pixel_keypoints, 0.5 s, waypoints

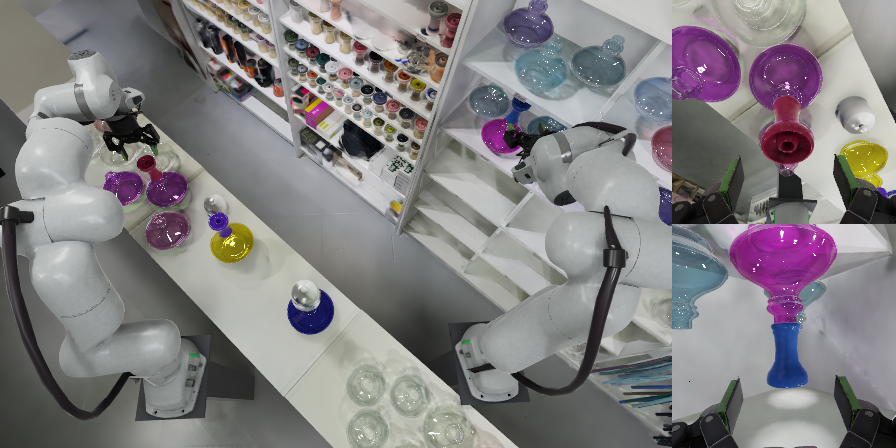R 581 -302 1245, 1 -69 73, -100 0 2, 88. L -616 -216 1282, 6 60 80, 98 -19 7, 87. Camera 1308, -1 -41 -91

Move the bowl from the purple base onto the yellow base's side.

R700386500 L296367526328405524298414525
